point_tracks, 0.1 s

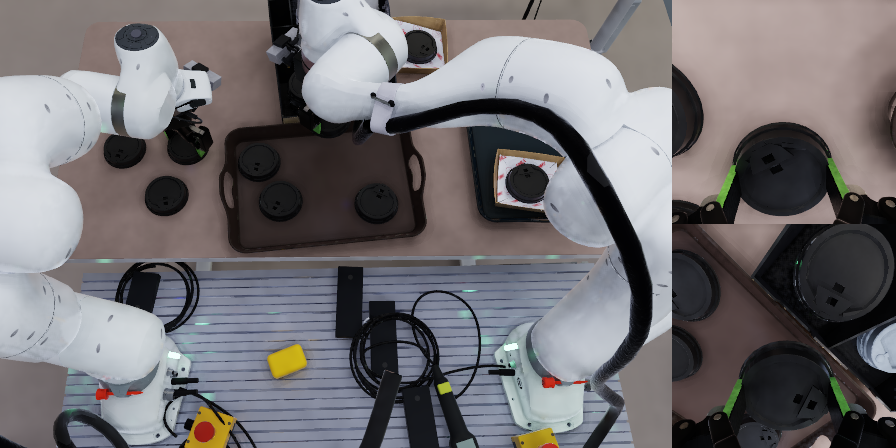R -16 -219 1119, -1 37 93, 60 -74 30, 75. L -323 -173 1205, -1 38 93, 87 46 -17, 75. Camera 1066, 1 -37 -93
0: (327.5, 78.9, 1.007)
1: (313.3, 131.7, 1.104)
2: (342.1, 99.4, 1.133)
10: (172.8, 113.1, 1.093)
11: (205.5, 153.7, 1.196)
12: (169.1, 134.7, 1.213)

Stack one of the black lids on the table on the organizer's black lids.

0: (326.3, 51.5, 1.018)
1: (314.9, 105.1, 1.116)
2: (338.4, 75.8, 1.143)
10: (172.8, 113.1, 1.093)
11: (203.9, 152.9, 1.197)
12: (170.7, 135.6, 1.212)
